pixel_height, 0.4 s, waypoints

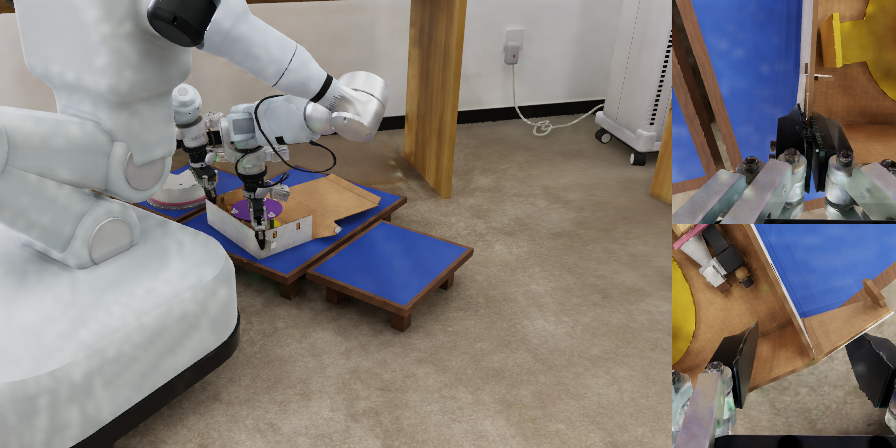R -181 806 1471, 6 100 1, 20 -1 -98, 54. L -327 804 1673, 17 98 13, 65 -1 -76, 5. Camera 959, 0 46 89, 100 0 0

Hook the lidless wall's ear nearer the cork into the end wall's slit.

R265239155501474500478 L213204152500500501495
